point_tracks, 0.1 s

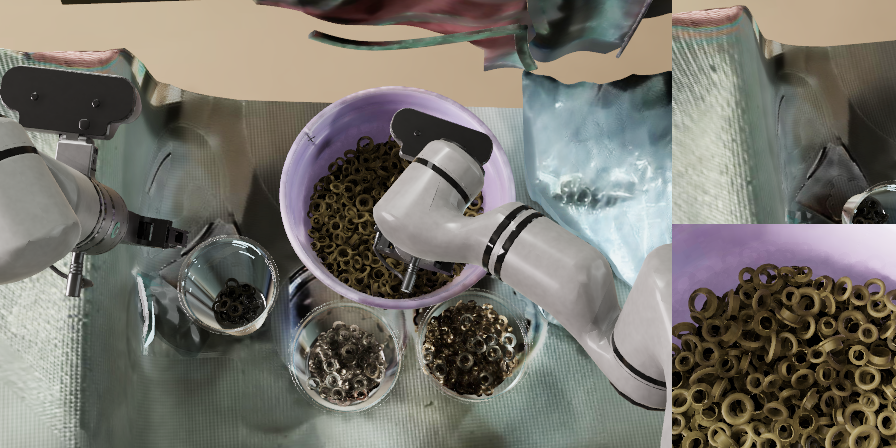R 88 42 1041, 3 21 98, 95 31 -10, 5. L -187 9 847, 3 10 100, 99 12 -4, 64. Camera 1063, 0 -30 -95
0: (419.6, 239.9, 0.924)
1: (403.1, 257.0, 1.043)
2: (423.8, 263.7, 1.040)
10: (98.0, 221.1, 0.728)
11: (179.3, 239.4, 0.845)
12: (90.4, 228.3, 0.849)

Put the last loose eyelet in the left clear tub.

0: (419.9, 239.5, 0.926)
1: (405.4, 258.1, 1.044)
2: (422.1, 263.6, 1.042)
10: (98.5, 221.2, 0.728)
11: (179.7, 239.5, 0.845)
12: (90.7, 228.3, 0.848)
